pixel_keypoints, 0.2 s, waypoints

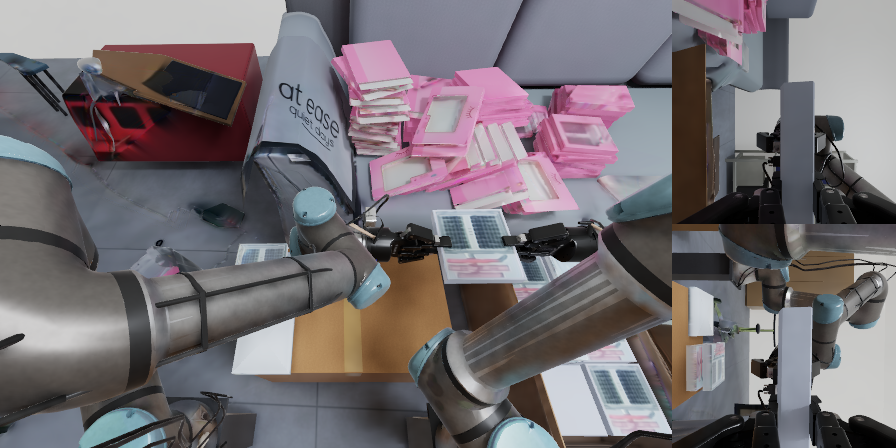R 360 43 621, -100 0 1, -1 -53 -85, 26. L 228 46 625, 100 1 -1, 0 -54 -84, 25. Camera 778, -1 -53 -85

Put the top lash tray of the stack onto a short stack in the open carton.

R725530500666534483671527518 L550531500612517471600545526
